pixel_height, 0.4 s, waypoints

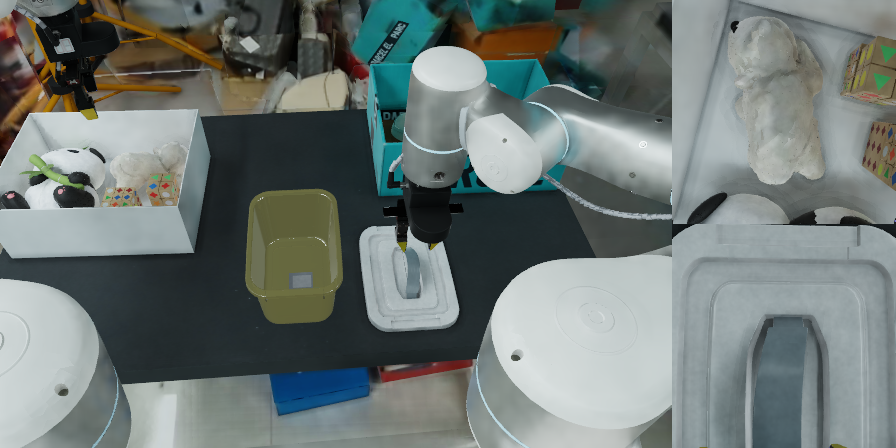R 148 777 603, 0 100 -2, -100 0 -7, 42. L -465 616 819, 0 100 0, 29 0 -96, 83. Camera 870, 0 77 64, 100 0 0

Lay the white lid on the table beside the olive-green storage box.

R426218160502500500501 L090101254500500500501
